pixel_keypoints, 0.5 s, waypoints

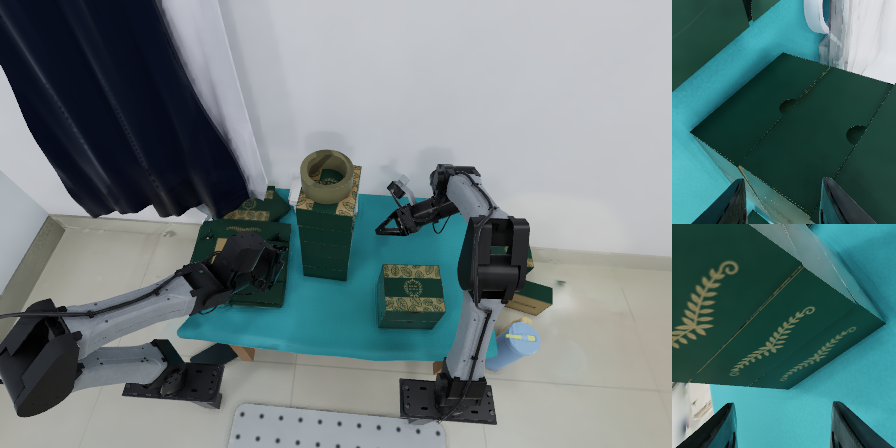R 118 11 917, -86 35 38, 35 -15 92, 44. L -133 76 877, 44 -18 88, 27 -91 -32, 34. Camera 909, 2 -54 -84

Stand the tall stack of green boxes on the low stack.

R569501597528532569528524560 L431571601460531585459556584
